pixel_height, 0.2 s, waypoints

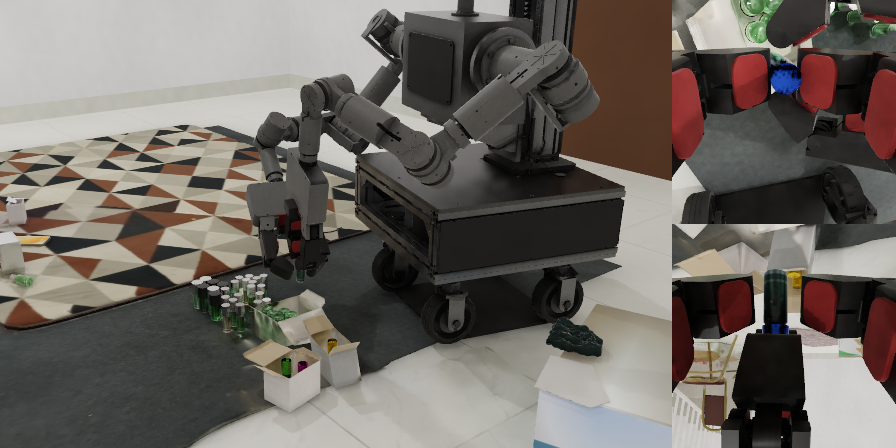R -83 761 1726, 27 55 -79, 94 2 34, 12. L -88 733 1724, -9 96 25, -28 -26 92, 3. Camera 947, 0 34 94, 100 0 0

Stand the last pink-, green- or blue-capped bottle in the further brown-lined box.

R301270193500500500532 L301263216500500500497
